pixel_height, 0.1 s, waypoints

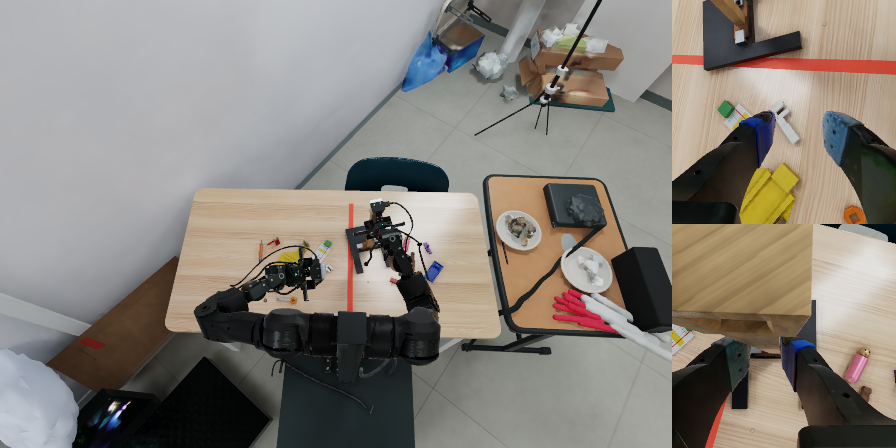R 122 1105 576, -14 74 66, 97 -1 22, 18. L -53 1155 415, 64 70 32, 11 32 -94, 30. Camera 1328, 0 89 46, 100 0 0

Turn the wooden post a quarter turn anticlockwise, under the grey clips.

R373223221499492500482 L322272172500500501501
